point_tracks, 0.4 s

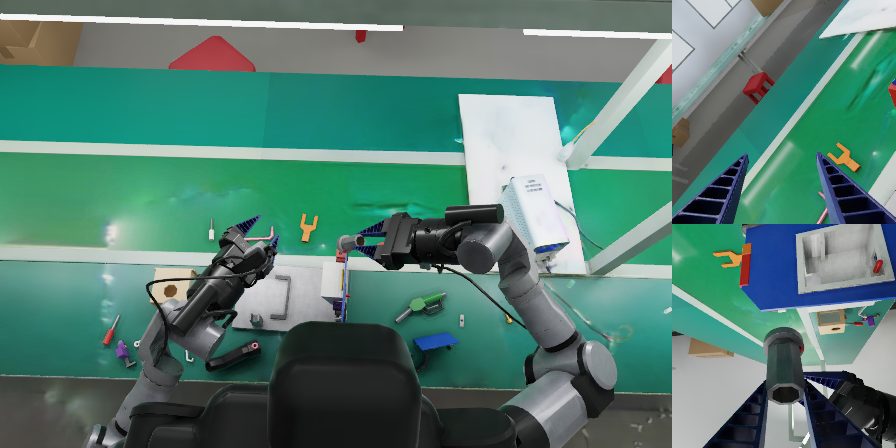R 50 38 1013, -72 5 69, -29 88 -37, 30. L -150 8 1031, 46 -65 60, 61 72 32, 59. Camera 1227, 1 -41 -91
0: (405.5, 240.4, 0.931)
1: (362.5, 231.3, 1.022)
2: (356.2, 252.1, 1.004)
10: (235.2, 266.7, 0.959)
11: (279.3, 240.7, 1.043)
12: (255.5, 214.6, 1.018)

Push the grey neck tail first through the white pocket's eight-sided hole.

0: (392.9, 229.1, 0.936)
1: (347.8, 222.4, 1.018)
2: (344.2, 230.0, 1.010)
10: (243.8, 264.6, 0.957)
11: (287.7, 238.4, 1.040)
12: (266.0, 212.1, 1.011)
